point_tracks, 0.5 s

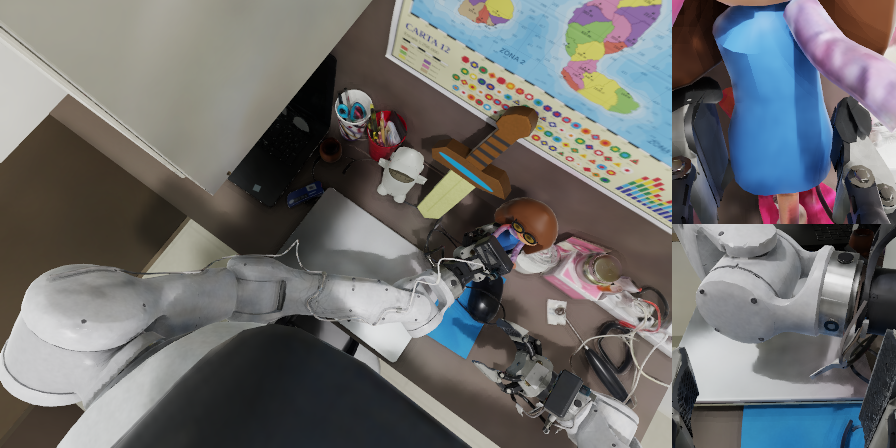R 283 217 655, -79 -60 9, 61 -78 17, 87. L 354 26 732, 82 -56 11, 57 82 -4, 52. Camera 856, 0 -20 -98
0: (543.2, 382.3, 0.644)
1: (472.8, 365.0, 0.646)
2: (503.7, 317.2, 0.664)
10: (461.7, 269.9, 0.719)
11: (517.1, 250.9, 0.730)
12: (496.7, 222.4, 0.733)

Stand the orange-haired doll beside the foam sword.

0: (543.1, 382.2, 0.644)
1: (472.8, 364.9, 0.646)
2: (503.5, 317.2, 0.664)
10: (464.1, 268.2, 0.722)
11: (513.7, 241.3, 0.734)
12: (504.7, 228.8, 0.735)
